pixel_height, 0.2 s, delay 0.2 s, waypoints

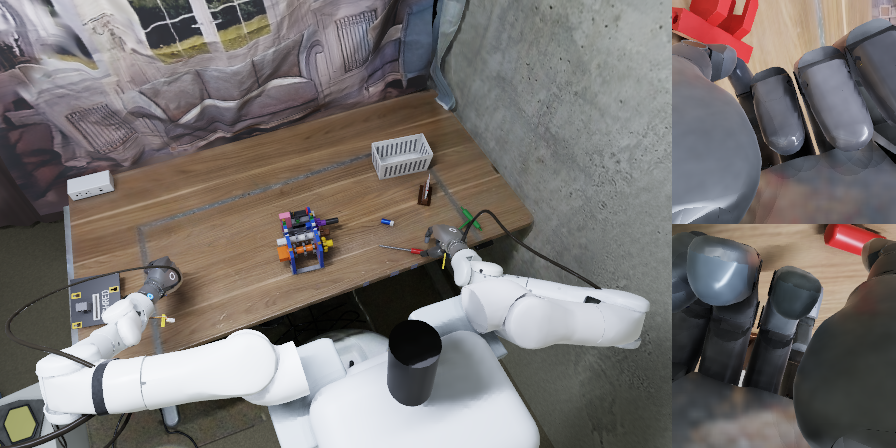R 281 1191 701, -28 95 11, -42 -2 -91, 34, tips -51 -143 232, -48 -186 232, -8 -128 156, 13 -124 144, 20 -139 139. L -505 1172 583, -62 67 40, 46 -10 88, 0, tips -43 167 216, -45 171 217, -16 144 139, 0 148 130, 17 150 127. Camera 1238, 0 83 55, 100 0 0

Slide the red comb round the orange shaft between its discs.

R426247047500500501502t500500500i500500500m500500500 L177279026500500500538t488483509i492521509r500500500l500500500
